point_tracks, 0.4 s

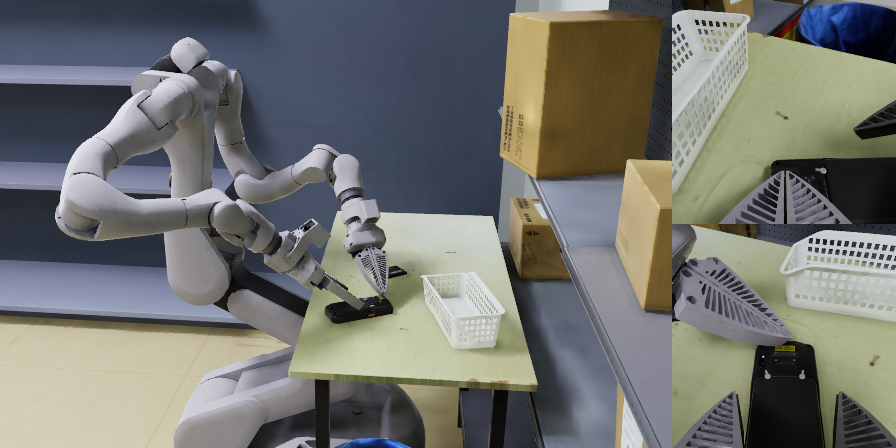R 32 168 1765, 70 52 50, 38 31 -87, 79. L 108 156 1807, 26 86 -43, -94 12 -33, 0. Camera 813, 0 -94 -34
0: (313.0, 271.1, 1.706)
1: (341.4, 287.8, 1.808)
2: (358.4, 304.7, 1.722)
10: (367.3, 245.3, 1.859)
11: (377.4, 289.9, 1.803)
12: (385.1, 288.6, 1.810)

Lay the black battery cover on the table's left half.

0: (312.4, 273.0, 1.708)
1: (340.6, 289.5, 1.811)
2: (357.8, 306.8, 1.724)
10: (366.8, 247.1, 1.862)
11: (376.6, 292.0, 1.808)
12: (384.2, 290.8, 1.815)
